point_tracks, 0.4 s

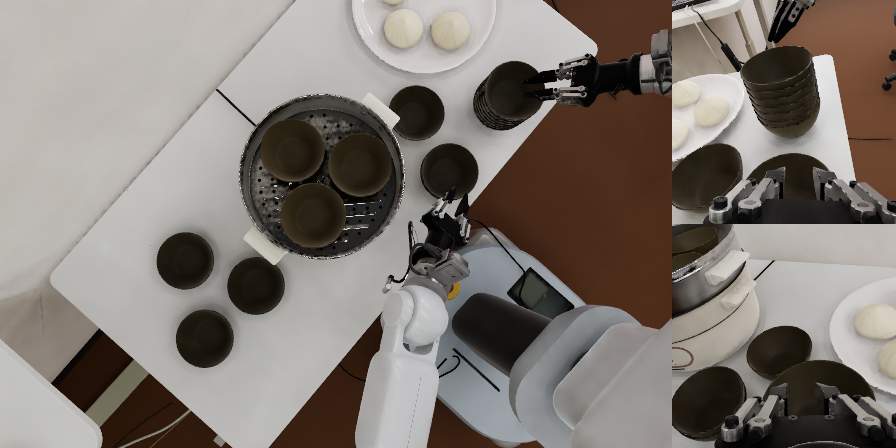R 361 -255 1034, -81 -2 59, 21 -94 26, 27. L 237 -60 1056, 40 -68 61, 76 62 20, 27. Camera 1201, 0 -6 -100
0: (597.8, 79.3, 0.963)
1: (526.8, 99.1, 1.028)
2: (529.9, 77.0, 1.040)
10: (441.8, 236.6, 0.983)
11: (468.4, 200.6, 1.061)
12: (451.0, 185.1, 1.051)

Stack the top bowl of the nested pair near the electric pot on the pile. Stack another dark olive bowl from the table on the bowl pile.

0: (585.8, 147.8, 0.974)
1: (515.7, 146.0, 1.040)
2: (526.1, 126.2, 1.052)
10: (399.1, 285.5, 0.983)
11: (423.1, 241.8, 1.062)
12: (403.0, 229.2, 1.052)
